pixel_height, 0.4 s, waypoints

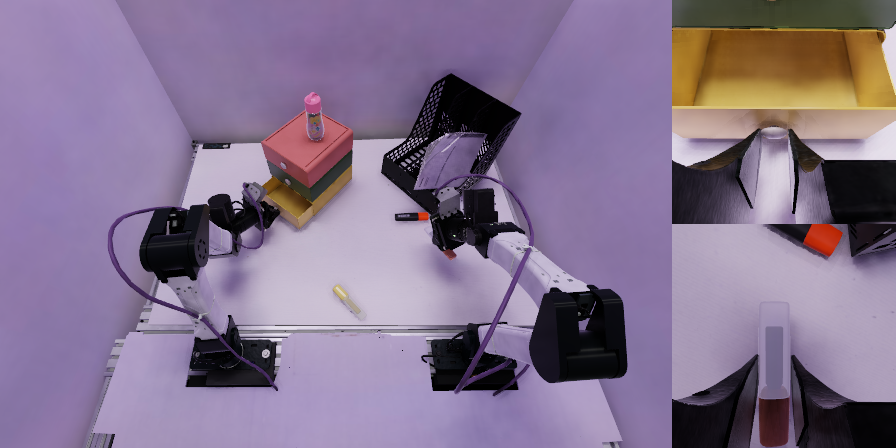R 270 769 424, -29 77 57, 89 1 45, 25. L -214 805 551, 62 26 74, 77 -2 -64, 21. Camera 854, -2 85 52, 100 2 0

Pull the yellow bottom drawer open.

R438238085500500500475 L261227040501502502479
